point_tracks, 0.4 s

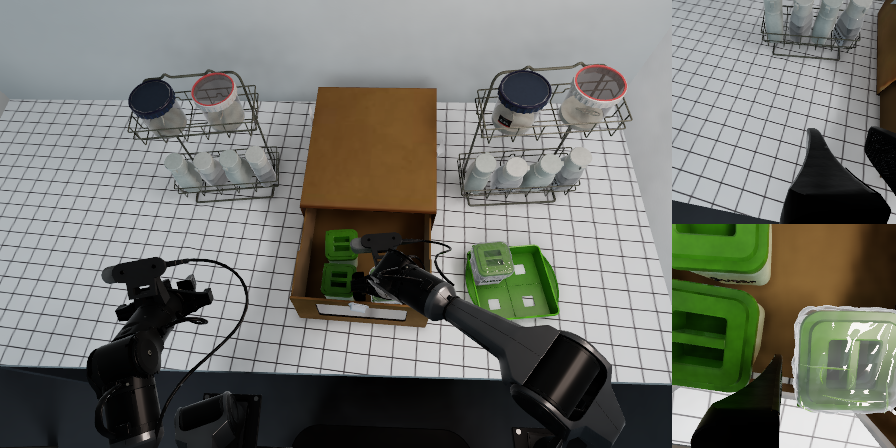R 106 128 857, 8 24 97, 100 -7 -6, 87. L -270 104 719, -6 -30 95, 98 -19 0, 35. Camera 915, -9 -45 -89
0: (390.6, 280.5, 0.741)
1: (361.4, 288.4, 0.860)
2: (414.1, 285.1, 0.854)
10: (153.7, 320.4, 0.605)
11: (194.4, 281.4, 0.719)
12: (162.8, 287.4, 0.719)

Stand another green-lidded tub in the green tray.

0: (390.9, 279.6, 0.745)
1: (362.7, 287.0, 0.865)
2: (413.4, 283.4, 0.859)
10: (153.6, 320.4, 0.605)
11: (194.2, 281.5, 0.719)
12: (163.0, 287.4, 0.719)
